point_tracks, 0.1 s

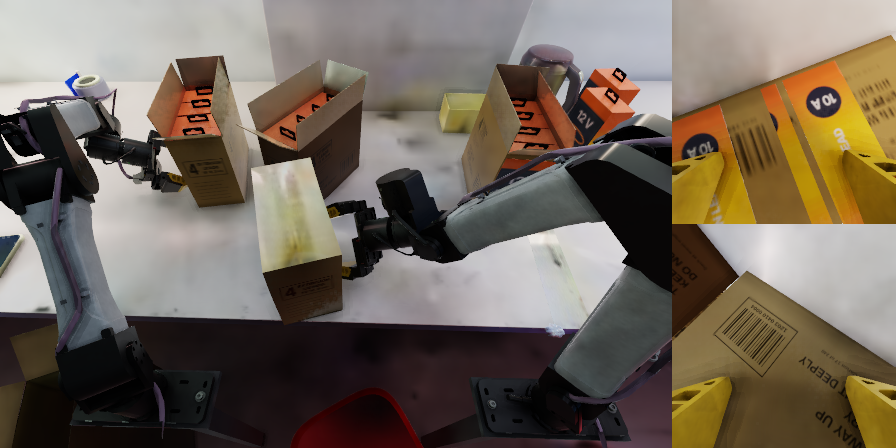R -5 35 607, -80 15 59, 20 98 2, 89. L -366 -149 758, 78 9 62, -13 -94 31, 93. Camera 563, -1 -63 -78
0: (388.0, 233.4, 0.537)
1: (328.1, 214.7, 0.606)
2: (339.2, 268.6, 0.608)
10: (129.6, 151.8, 0.683)
11: (188.1, 143.7, 0.775)
12: (187.4, 184.0, 0.740)

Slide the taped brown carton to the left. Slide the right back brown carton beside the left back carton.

0: (363.8, 231.5, 0.530)
1: (302.5, 211.4, 0.589)
2: (315.1, 266.1, 0.599)
10: (154.9, 148.0, 0.696)
11: (213.0, 142.3, 0.777)
12: (208.0, 182.4, 0.739)
